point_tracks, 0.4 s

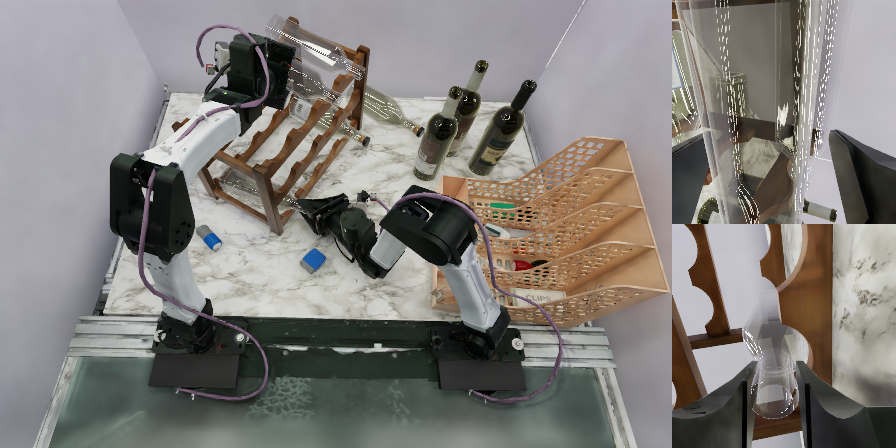R -79 -48 918, -57 -64 51, 5 59 80, 29. L -110 -354 830, 11 -66 74, 28 -70 -66, 85. Camera 843, 2 -47 -88
0: (331.7, 236.1, 0.857)
1: (303.6, 198.6, 0.899)
2: (305.9, 210.9, 0.938)
10: (275.4, 89.4, 0.741)
11: (292.5, 45.9, 0.795)
12: (283.7, 90.8, 0.864)

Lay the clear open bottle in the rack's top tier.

0: (353.8, 233.7, 0.790)
1: (323.7, 201.7, 0.857)
2: (325.4, 207.5, 0.872)
10: (258.3, 106.1, 0.665)
11: (278.9, 53.8, 0.713)
12: (272.9, 101.9, 0.787)
